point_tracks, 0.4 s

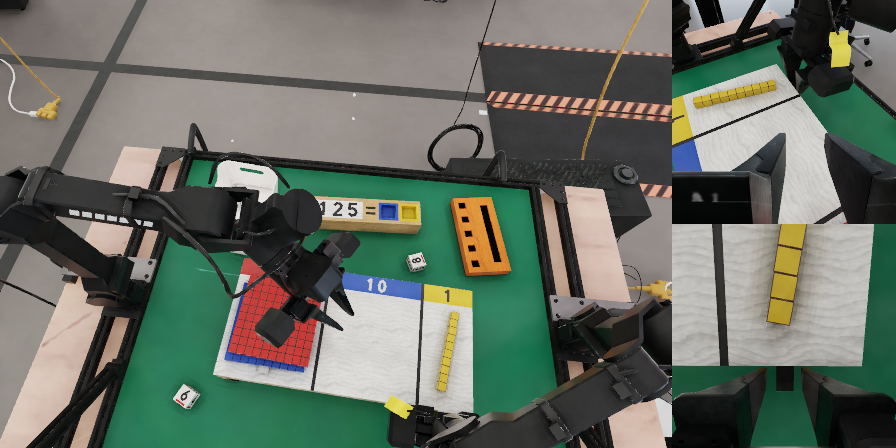R 175 338 675, 2 29 96, 99 13 -6, 29. L 8 138 582, 65 70 29, -59 71 -39, 23. Camera 824, 2 -45 -89
0: (458.1, 437.7, 0.560)
1: (424.0, 419.6, 0.676)
2: (453.0, 424.0, 0.673)
10: (285.3, 262.9, 0.547)
11: (332.9, 329.4, 0.574)
12: (349.9, 305.9, 0.590)

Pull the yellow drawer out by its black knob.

0: (457.7, 437.3, 0.563)
1: (424.9, 419.4, 0.679)
2: (451.9, 423.5, 0.676)
10: (285.3, 262.9, 0.547)
11: (332.6, 329.6, 0.573)
12: (350.2, 305.6, 0.590)
